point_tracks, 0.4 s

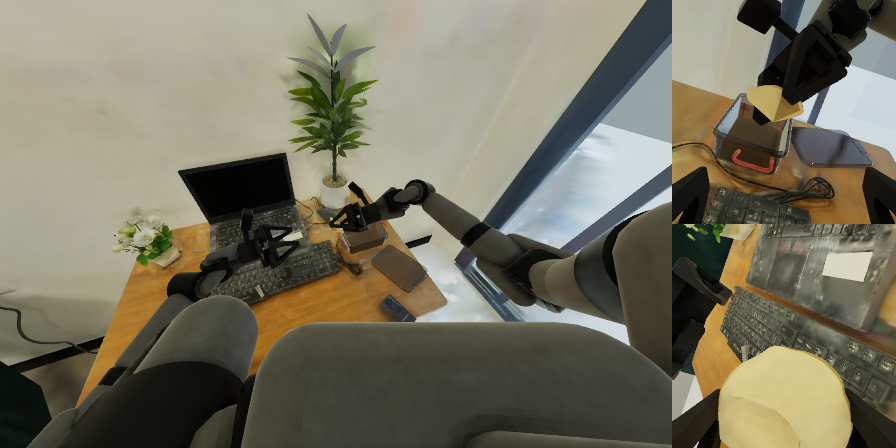R 1 6 611, -91 32 25, 32 18 93, 58. L -124 36 552, 90 -31 30, 41 42 -81, 80. Base. Camera 576, 0 -70 -72
0: (374.0, 212.7, 0.581)
1: (332.1, 223.5, 0.574)
2: (340.1, 227.9, 0.647)
10: (246.2, 252.2, 0.515)
11: (295.8, 246.2, 0.511)
12: (287.4, 229.1, 0.592)
base: (0.000, 0.000, 0.000)

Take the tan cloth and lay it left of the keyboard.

0: (367.0, 221.1, 0.584)
1: (324.9, 224.0, 0.555)
2: (328.5, 231.6, 0.624)
10: (248.2, 251.6, 0.516)
11: (297.5, 245.9, 0.509)
12: (289.6, 229.3, 0.592)
base: (0.000, 0.000, 0.001)
